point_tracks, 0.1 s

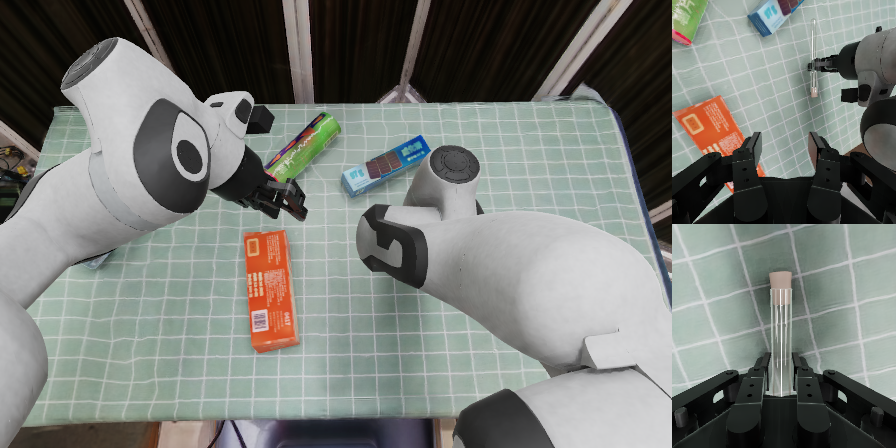R 159 30 873, -2 35 94, -97 -22 7, 19. L -80 -21 639, 44 39 81, 86 7 -51, 46. Camera 844, 2 -36 -93
0: (422.5, 217.7, 0.760)
1: (419.5, 240.2, 0.871)
2: (401.5, 236.1, 0.874)
10: (235.3, 173.0, 0.542)
11: (302.0, 211.8, 0.622)
12: (268.4, 209.4, 0.655)

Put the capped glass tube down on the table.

0: (422.6, 218.3, 0.762)
1: (415.3, 239.8, 0.873)
2: (406.1, 237.7, 0.875)
10: (235.7, 171.8, 0.541)
11: (302.7, 210.4, 0.621)
12: (269.0, 208.1, 0.655)
